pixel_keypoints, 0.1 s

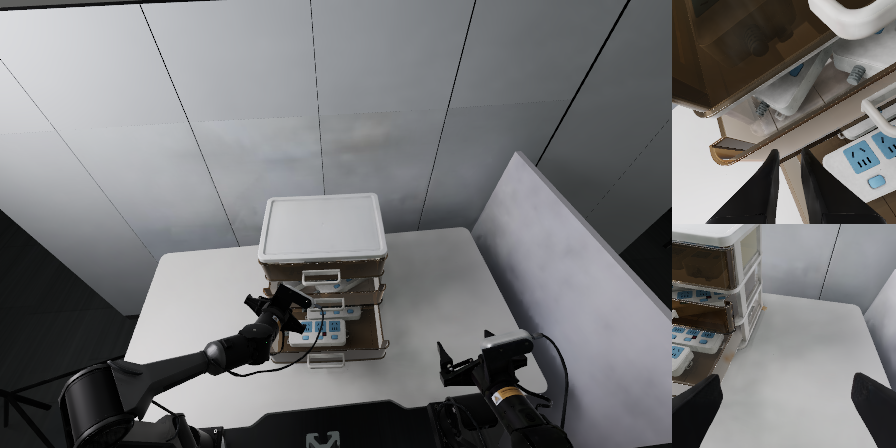R 271 250 646, -12 -34 93, 97 -22 4, 100. L -146 216 827, 5 -9 99, 87 48 0, 16. Camera 920, -3 -67 -74

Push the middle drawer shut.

R662747500600686500654666500 L438628522452604518444597517
